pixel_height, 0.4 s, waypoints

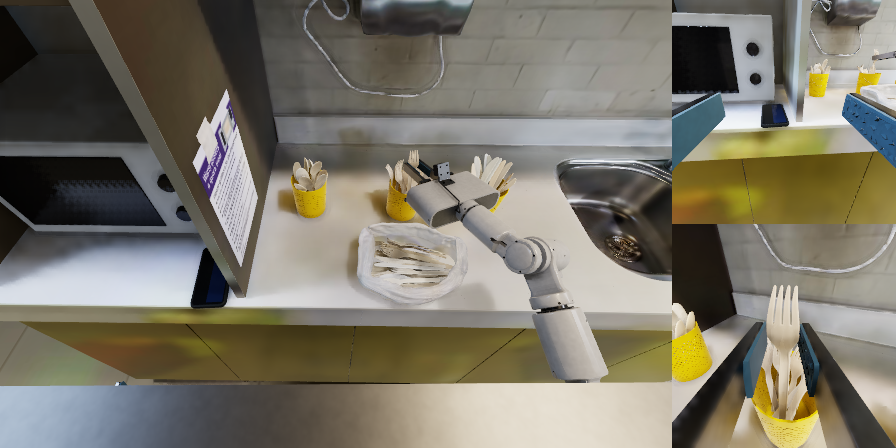R 184 505 569, -39 19 90, 92 3 39, 25. L -282 546 97, 8 -1 100, 100 0 -8, 94. Base. Head 0 52. Camera 681, 0 78 62, 100 0 0

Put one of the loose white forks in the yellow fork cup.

R411174149493500498496 L151396136500500500500 B500500500
